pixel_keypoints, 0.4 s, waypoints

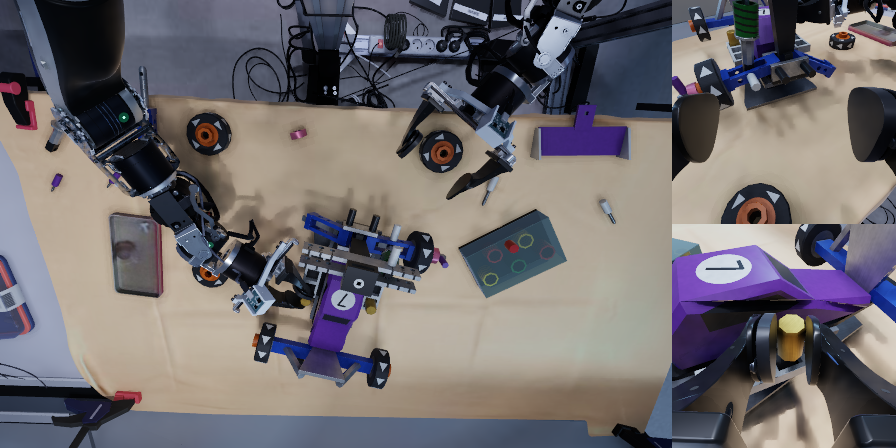R -57 129 639, 75 55 37, -65 72 23, 19. L 135 -75 538, -62 72 30, -78 -59 -19, 89. Camera 679, -2 34 -94

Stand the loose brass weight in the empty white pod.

R410555505472600509465611502 L654322500
